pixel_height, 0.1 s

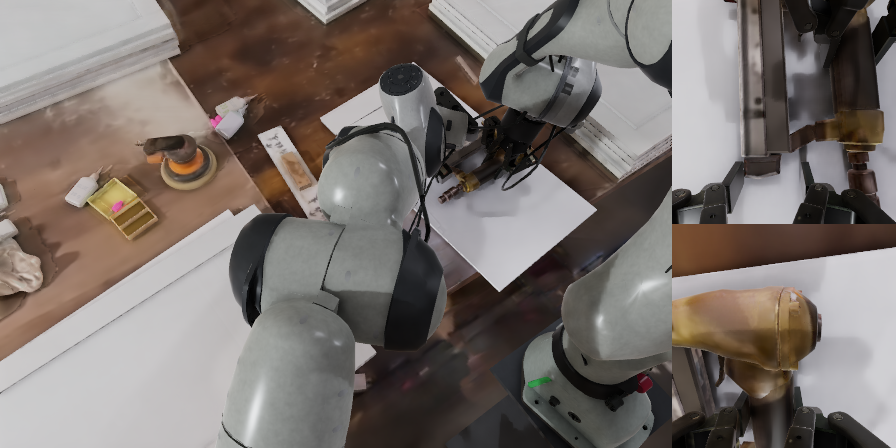R 335 927 670, -19 98 -10, 53 2 -85, 36. L 209 938 675, 32 93 17, 50 -1 -87, 52. Camera 962, 0 87 50, 100 0 0

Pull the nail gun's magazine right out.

R493171027498500498464 L433167024502499500501
